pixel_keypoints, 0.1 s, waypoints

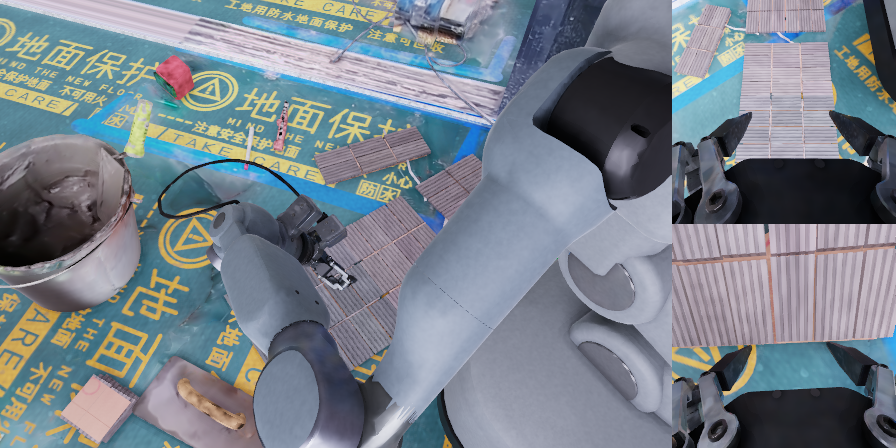R 438 -97 1330, -7 60 79, -56 -68 47, 101. L 10 73 1017, 47 19 86, 57 68 -46, 101. Camera 1054, 0 -56 -83

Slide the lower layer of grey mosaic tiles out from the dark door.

R681400492681474493648427494 L473543500523590500488523500
